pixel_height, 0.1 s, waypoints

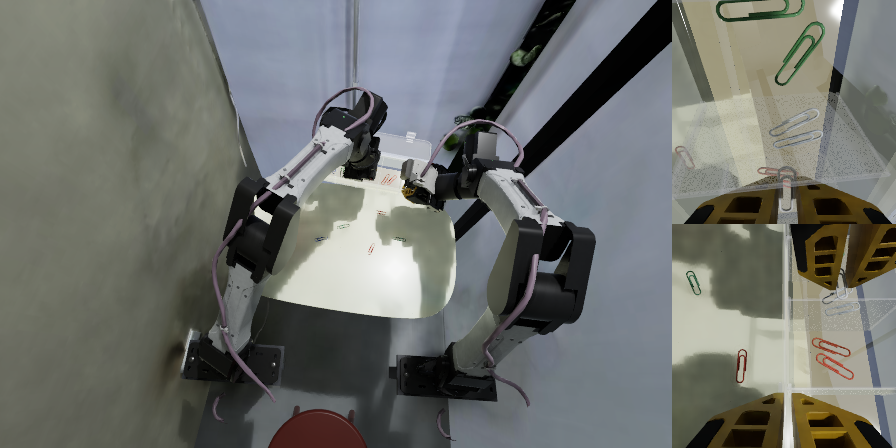R 176 723 384, -68 67 28, 21 -18 96, 2. L 90 730 445, 32 92 21, 21 -29 93, 7. Camera 817, 1 92 38, 100 -1 0

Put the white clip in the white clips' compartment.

R407190093499500499498 L370171083500500501495
